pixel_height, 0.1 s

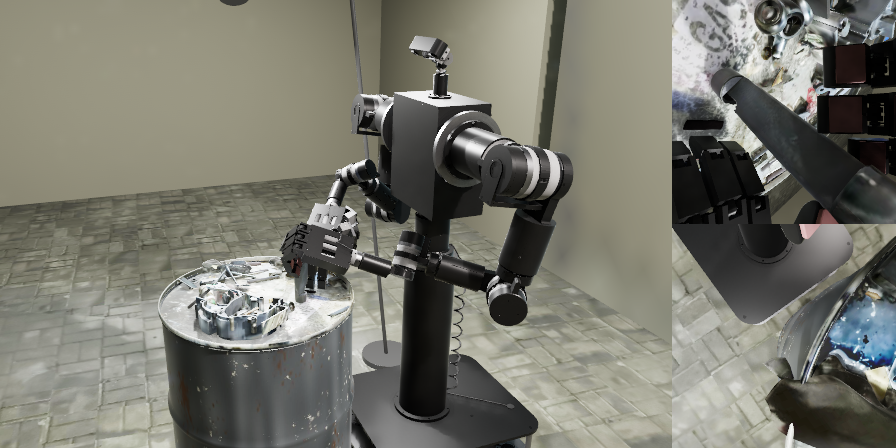R 3 822 1903, 60 60 -52, -79 55 -27, 117, tips -36 85 167, 66 209 226, 66 237 201, 62 256 169. L -102 703 1698, -46 -30 84, 87 -32 37, 28, tips -25 -98 157, -25 -147 162, -41 -142 118, -40 -161 92. Camera 872, 0 34 94, 100 0 0

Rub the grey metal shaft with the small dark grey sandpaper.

R337261047t500500500i500500500m500500500r500500500 L302251166500500500499t500500500m500501500r500499500
